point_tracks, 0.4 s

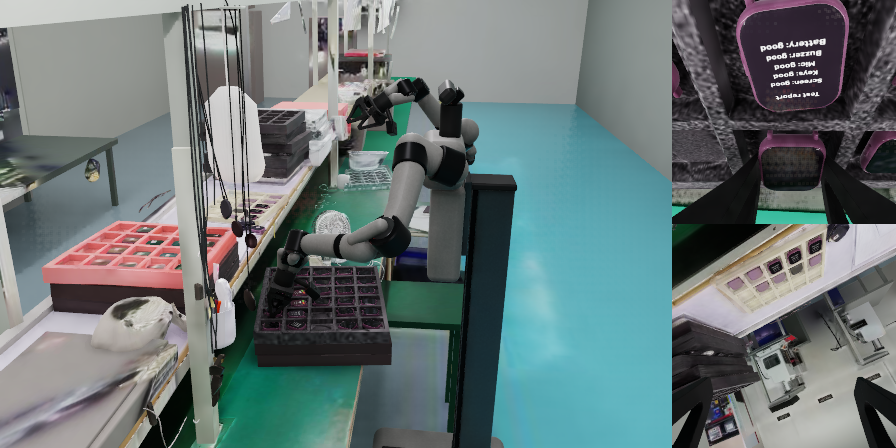R 63 -323 2067, -78 55 31, -41 -8 -91, 89. L -177 243 1825, -32 89 31, 3 33 -94, 37. Camera 968, 0 -94 -34
0: (385.7, 100.7, 2.031)
1: (362.1, 127.1, 2.117)
2: (348.9, 119.4, 2.018)
10: (286.2, 273.0, 1.788)
11: (272.9, 314.7, 1.798)
12: (274.2, 305.4, 1.852)

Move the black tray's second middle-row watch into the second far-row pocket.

10: (286.2, 275.2, 1.790)
11: (272.7, 318.0, 1.794)
12: (274.4, 306.0, 1.862)
